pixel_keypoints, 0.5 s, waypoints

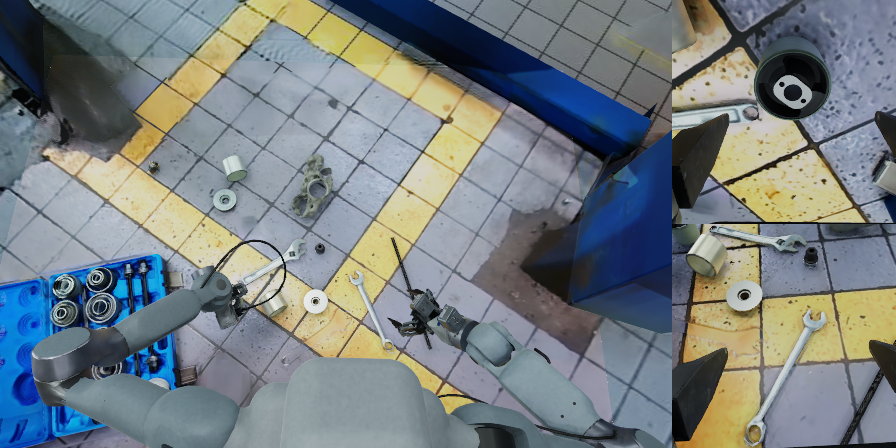R 165 215 1340, -58 -17 80, 60 -76 27, 91. L -322 223 1486, -8 21 97, -90 40 -16, 91. Camera 1577, 1 -33 -94

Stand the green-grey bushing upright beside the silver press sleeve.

R594642500549647499574593501 L385607468371624470410599471
